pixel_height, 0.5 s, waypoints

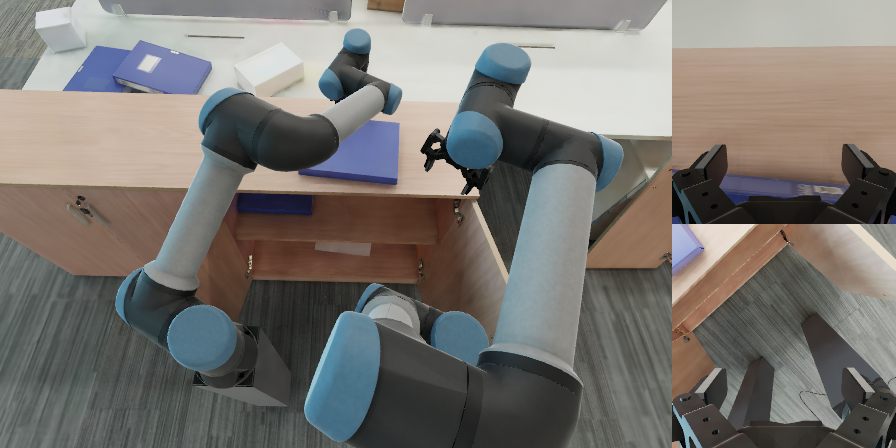R 253 661 474, -3 100 -3, 75 0 -66, 85. L 71 937 973, 0 98 17, 100 1 -2, 85. Camera 1402, 2 88 48, 100 -2 0

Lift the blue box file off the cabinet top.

R447179741 L350115436500500500500
